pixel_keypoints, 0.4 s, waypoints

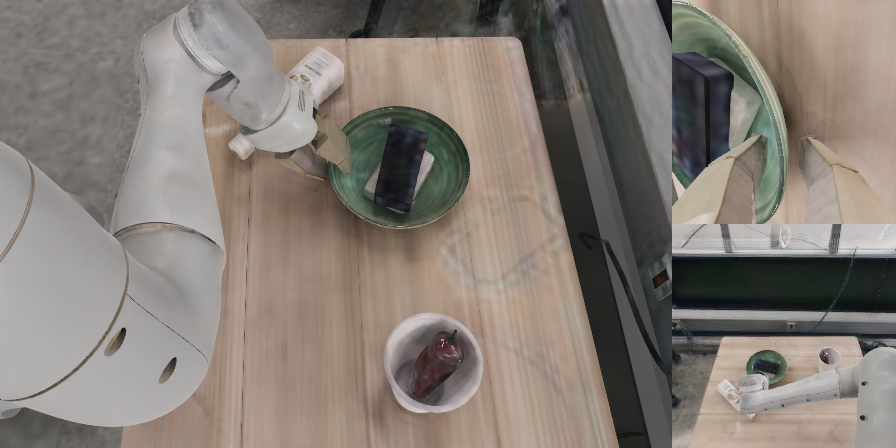R -1 -81 817, 56 38 74, -83 24 51, 43. Camera 731, 0 -45 -89

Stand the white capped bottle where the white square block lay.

R415299430494367439449384446
